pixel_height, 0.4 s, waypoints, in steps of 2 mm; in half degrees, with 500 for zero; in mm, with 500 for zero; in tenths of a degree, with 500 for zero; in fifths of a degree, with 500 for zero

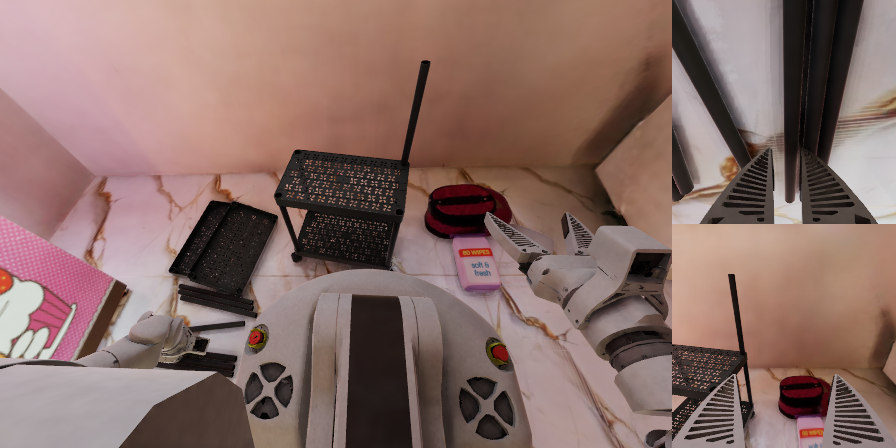R 315 412 279, 7 35 93, 100 -2 -7, 119. L -558 923 165, -38 92 5, -13 0 -99, 35. Base. Head 5 55. Camera 950, -5 82 57, 100 6 0

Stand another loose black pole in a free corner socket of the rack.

R527219269500500500499 L182349013500500500501 B500500500 E500499
